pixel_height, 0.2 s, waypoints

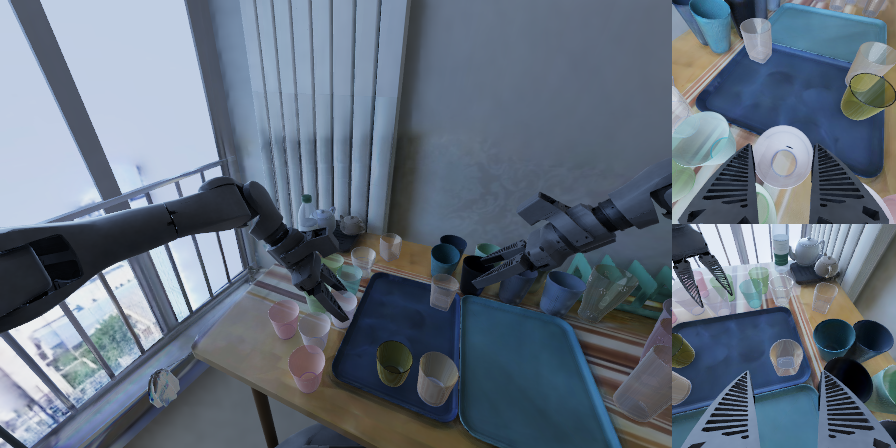R 351 422 505, -51 79 35, 57 1 82, 89. L 14 510 490, 57 82 0, 0 0 -100, 79. Base. Camera 580, 0 50 87, 100 0 0

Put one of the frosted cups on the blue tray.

R484271157500500500501 L343303072500500500494 B500500500
